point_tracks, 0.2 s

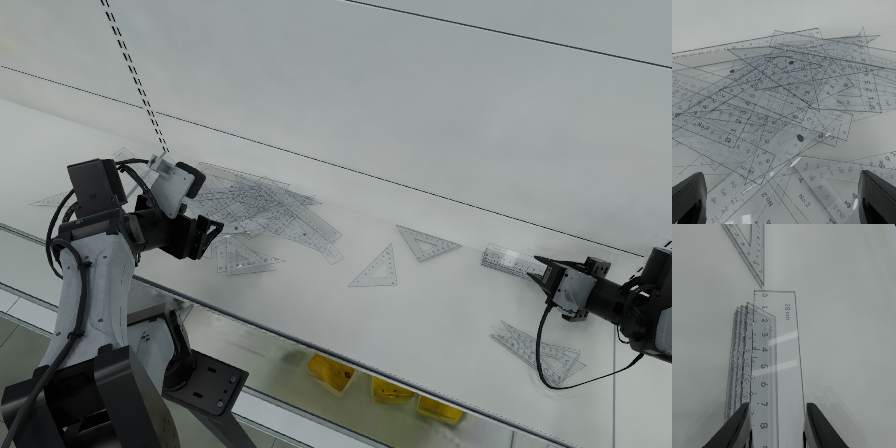R 341 75 783, -60 -35 72, 30 -93 -20, 27. L -226 -10 765, 38 -17 91, 87 40 -29, 75. Camera 725, 0 -58 -82
0: (612.3, 302.3, 0.696)
1: (533.6, 281.5, 0.788)
2: (544.6, 255.8, 0.778)
10: (143.1, 231.0, 0.656)
11: (221.2, 229.5, 0.751)
12: (175.9, 206.6, 0.778)

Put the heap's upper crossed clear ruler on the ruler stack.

0: (613.1, 299.8, 0.696)
1: (534.9, 277.9, 0.787)
2: (545.1, 254.1, 0.778)
10: (143.2, 230.9, 0.655)
11: (221.6, 229.6, 0.751)
12: (175.8, 206.4, 0.779)
